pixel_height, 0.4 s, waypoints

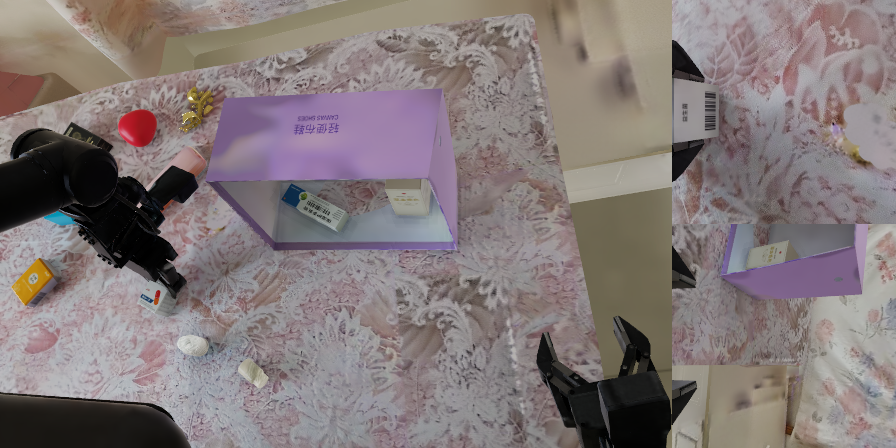R 79 720 91, -16 47 87, 98 0 18, 69. L -536 864 218, -15 95 -27, 88 0 -48, 40. Camera 890, -26 91 31, 96 27 0

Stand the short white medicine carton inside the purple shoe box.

R583336170500500500501 L162278065511498495460
